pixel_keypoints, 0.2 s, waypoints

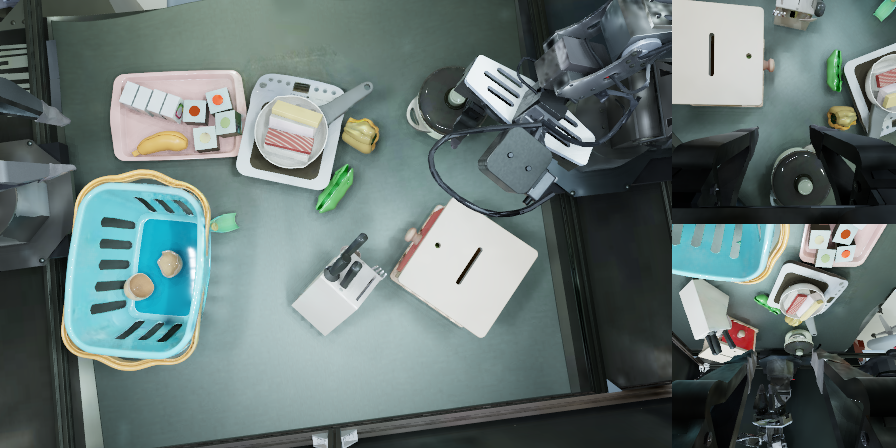R -284 -81 475, 62 -4 78, -15 -99 7, 42. L 171 -86 563, -31 34 89, -83 -55 -8, 46. Camera 774, 0 -7 -100

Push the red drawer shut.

R105363500230430500223335501 L742284455634331456663397455
